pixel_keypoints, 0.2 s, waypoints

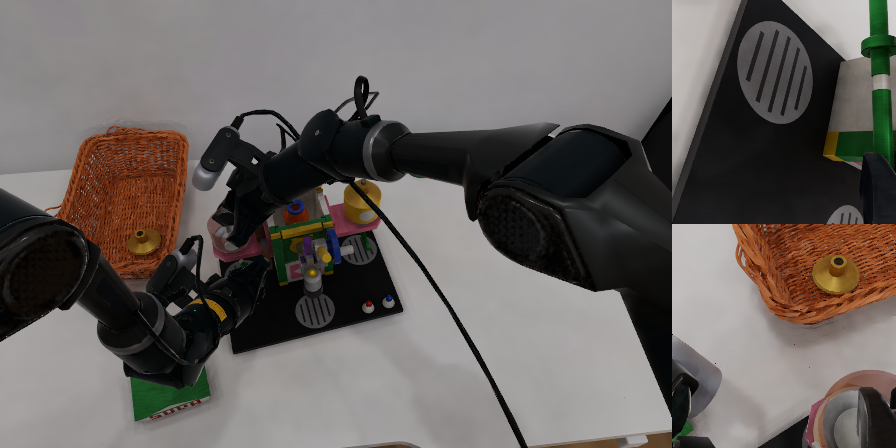R -153 -14 661, -69 32 65, 21 -78 60, 6. L -123 85 711, 21 -21 95, 61 -74 -30, 8. Camera 695, 0 -60 -80

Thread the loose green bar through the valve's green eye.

R442437500387493502392478497 L380625506419574507412587503
